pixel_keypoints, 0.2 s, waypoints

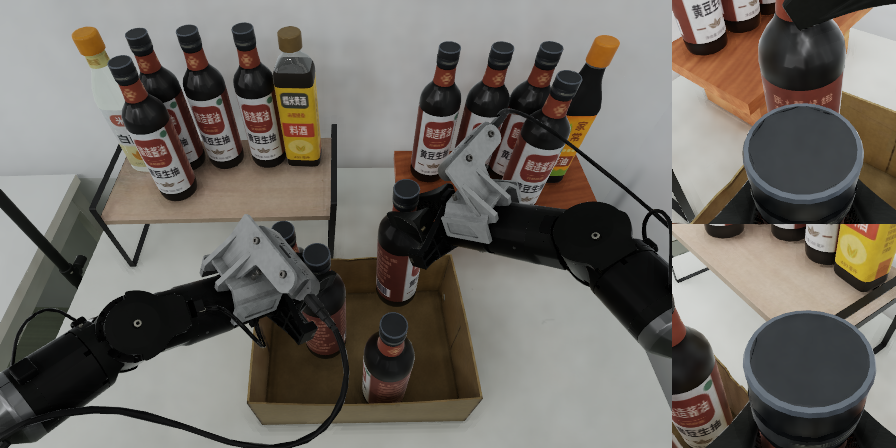R 89 -14 548, -66 -15 74, 64 -63 45, 29. L -23 58 520, 72 -17 67, 60 63 -49, 28. Camera 708, -4 -61 -79

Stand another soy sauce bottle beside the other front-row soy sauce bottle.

R708442316600402364622381345 L370592394476539413457512398
